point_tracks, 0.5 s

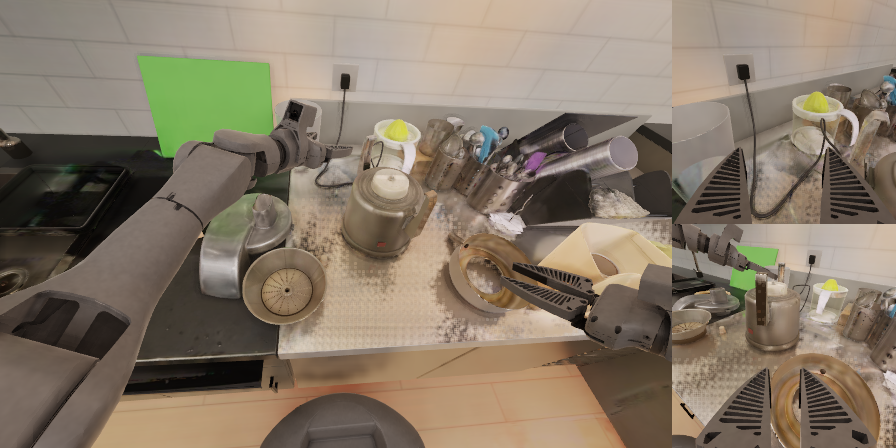R 352 101 485, -55 -24 80, 79 -47 40, 39. L -12 -221 676, 45 -34 83, 85 44 -28, 103. Camera 563, 7 -64 -76
0: (601.4, 306.9, 0.389)
1: (507.6, 284.1, 0.473)
2: (522.6, 267.5, 0.496)
10: (308.0, 147.1, 0.577)
11: (351.4, 151.4, 0.659)
12: (313.1, 135.7, 0.694)

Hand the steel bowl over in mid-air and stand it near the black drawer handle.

0: (573.6, 318.3, 0.418)
1: (489.6, 294.0, 0.499)
2: (504.8, 276.9, 0.523)
10: (308.1, 147.1, 0.577)
11: (351.7, 151.5, 0.659)
12: (312.9, 135.6, 0.694)
